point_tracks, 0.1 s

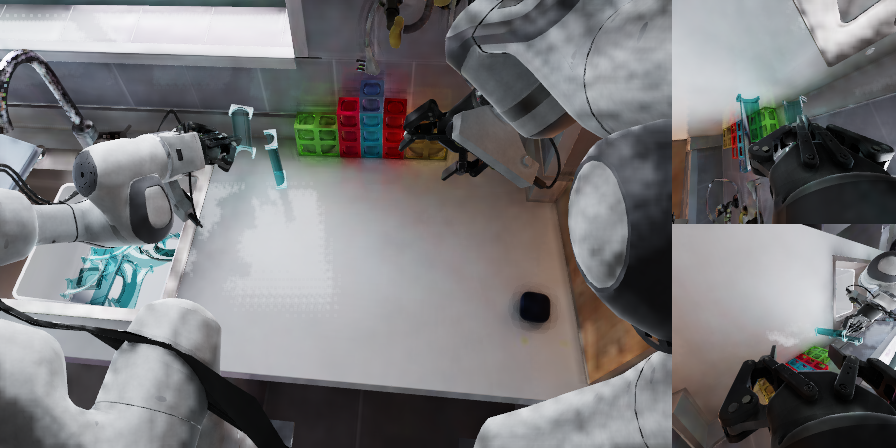R 143 -102 904, -52 41 75, -82 -49 -30, 88. L -208 -171 1110, 52 -27 81, -71 -66 23, 6. Camera 1117, -6 -53 -84
0: (472.5, 123.2, 0.813)
1: (446.1, 179.3, 0.920)
2: (396.3, 145.2, 0.888)
10: (191.2, 150.4, 1.013)
11: (230.2, 136.7, 1.113)
12: (238.7, 144.7, 1.107)

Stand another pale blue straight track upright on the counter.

0: (472.5, 123.2, 0.813)
1: (446.0, 179.3, 0.919)
2: (396.2, 145.2, 0.888)
10: (192.3, 151.0, 1.013)
11: (232.3, 139.1, 1.113)
12: (238.7, 145.3, 1.108)
